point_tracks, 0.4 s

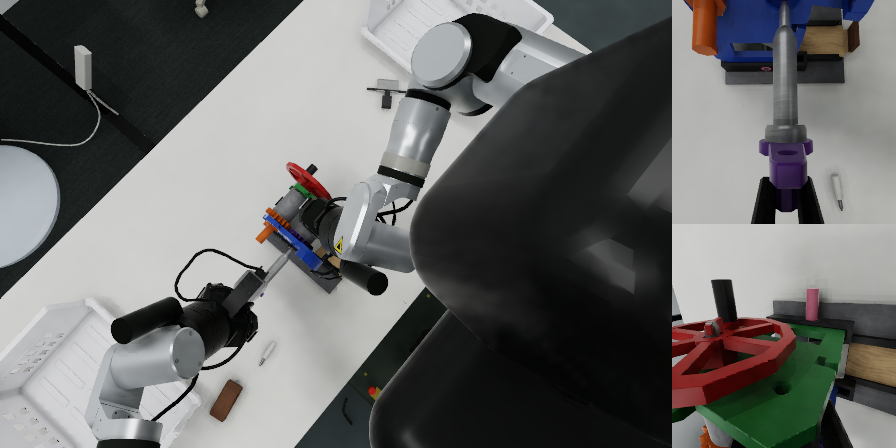R -41 -2 799, -39 -15 91, 66 64 39, 44. L -182 154 756, 27 -12 96, 75 64 -13, 16. Camera 932, 0 -19 -98
0: (339.3, 232.6, 0.690)
1: (305.3, 212.6, 0.787)
2: (326.5, 232.7, 0.811)
10: (205.5, 327.0, 0.641)
11: (248.8, 310.0, 0.754)
12: (235.3, 297.6, 0.758)

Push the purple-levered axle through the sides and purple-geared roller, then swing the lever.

0: (339.2, 232.6, 0.690)
1: (312.7, 219.6, 0.795)
2: (319.4, 225.9, 0.803)
10: (209.0, 323.8, 0.642)
11: (248.5, 304.3, 0.755)
12: (241.0, 297.5, 0.758)
